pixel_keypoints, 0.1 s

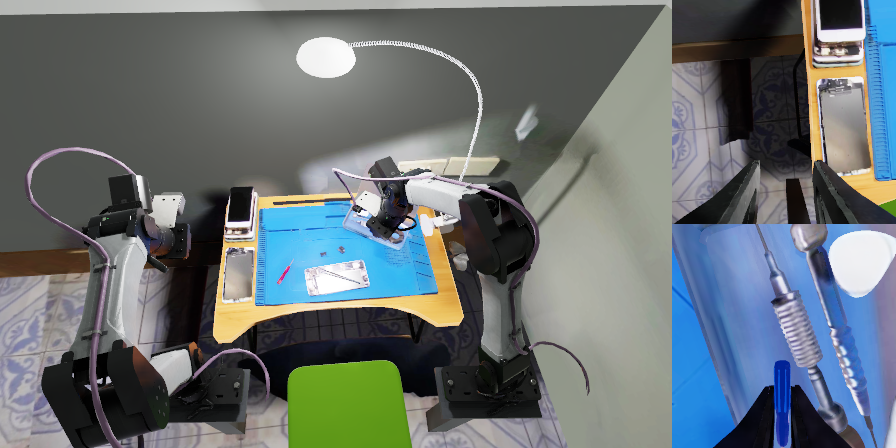R 110 22 1036, -20 43 88, 61 -65 45, 9. L -332 42 823, -1 12 99, 100 0 1, 30. Camera 891, 3 -56 -83

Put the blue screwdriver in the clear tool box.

R556481499539515501543508498 L317523500357530500331530500
